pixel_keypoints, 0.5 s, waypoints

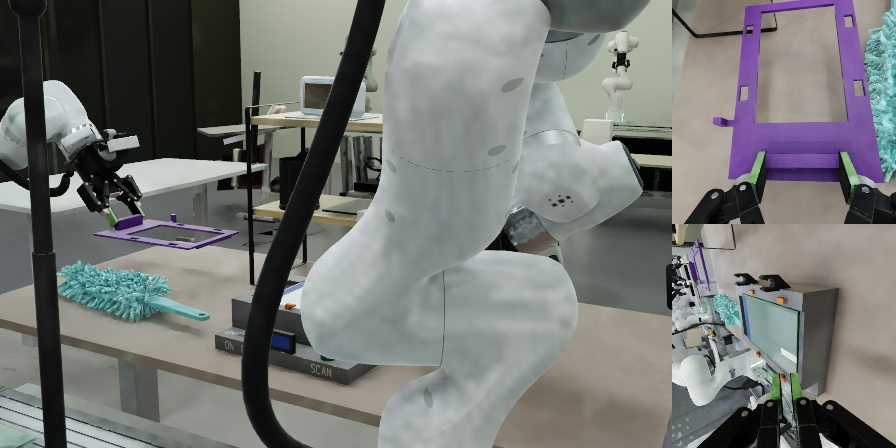R 122 85 1108, -73 46 50, 50 86 -8, 13. L -443 -8 1587, 54 83 -12, -48 19 -86, 71. Camera 458, 0 -98 -22

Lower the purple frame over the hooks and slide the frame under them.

R648531500575569500588601500 L265424501286497511302490489
